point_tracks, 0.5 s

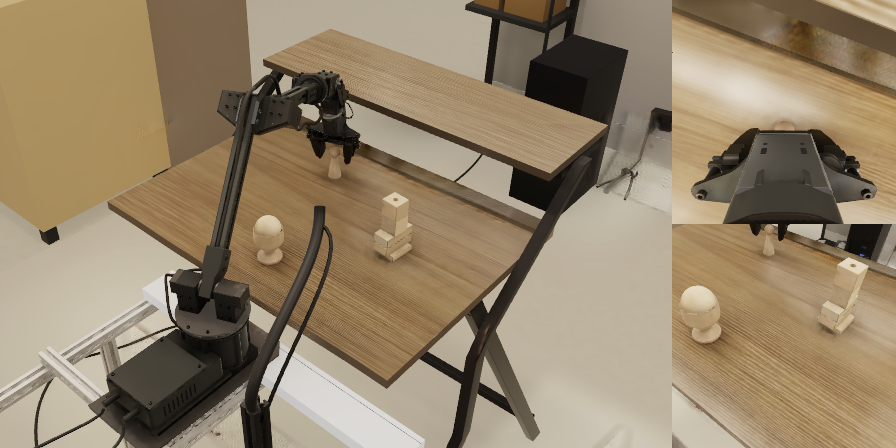R -3 -130 1414, 7 65 75, 93 22 -28, 44. Camera 792, 0 -80 -60
0: (329.2, 101.5, 1.324)
1: (318.3, 149.2, 1.423)
2: (351.0, 156.0, 1.405)

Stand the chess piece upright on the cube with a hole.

0: (329.1, 100.2, 1.323)
1: (326.6, 149.8, 1.417)
2: (342.4, 153.1, 1.409)
